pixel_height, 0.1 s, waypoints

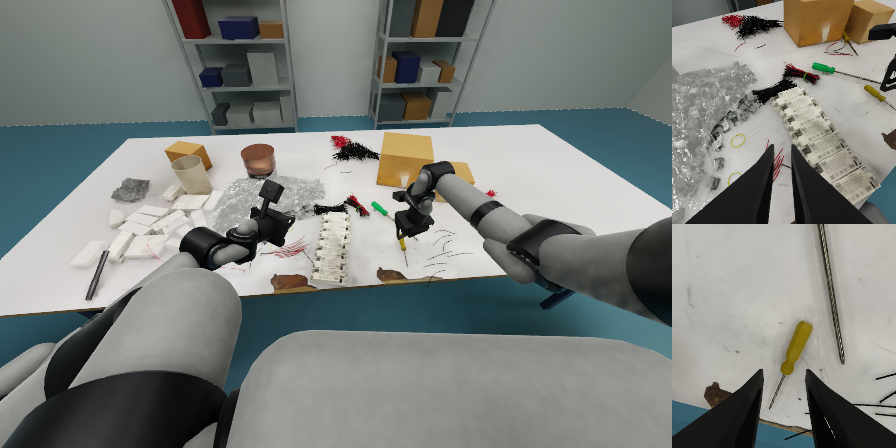R 224 574 495, -12 99 8, 94 9 32, 37. L -119 448 440, 45 48 76, 86 0 -51, 15. Base. Camera 631, 1 73 69, 100 -1 0

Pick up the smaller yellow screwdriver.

R406235057500501500501 L290220182499500499501 B500500500
